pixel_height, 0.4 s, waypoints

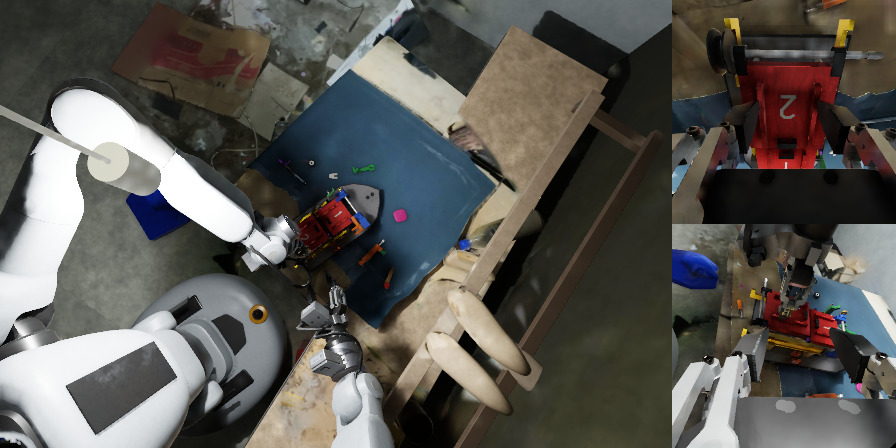R -42 885 -25, -29 56 78, 72 -41 56, 59. L -97 993 88, 12 99 10, -58 -1 81, 55. Camera 1087, 0 99 13, 100 0 0

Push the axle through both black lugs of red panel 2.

R324282179495542528501 L301240093500500500459
